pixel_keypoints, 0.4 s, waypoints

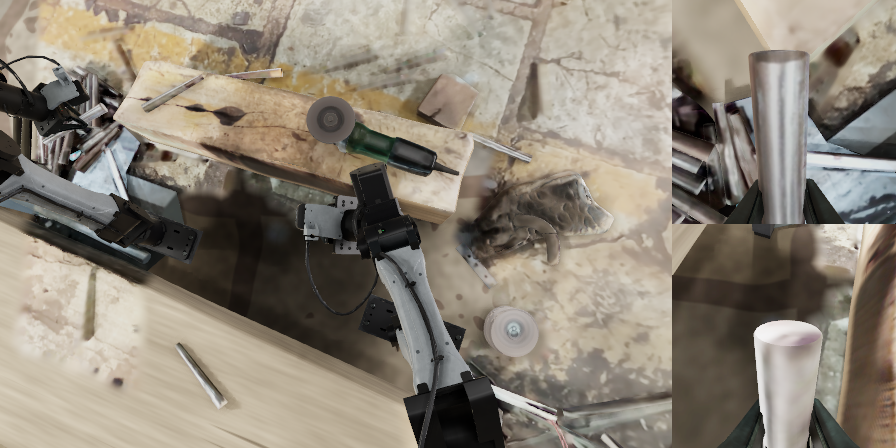R -30 2 765, -64 -1 77, 5 -100 3, 21. L -602 -242 922, 30 3 95, 52 83 -19, 20. Camera 872, -10 -12 -99

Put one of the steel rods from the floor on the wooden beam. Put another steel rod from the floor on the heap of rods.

R495479505451481493449466485 L185318540239341537236332532
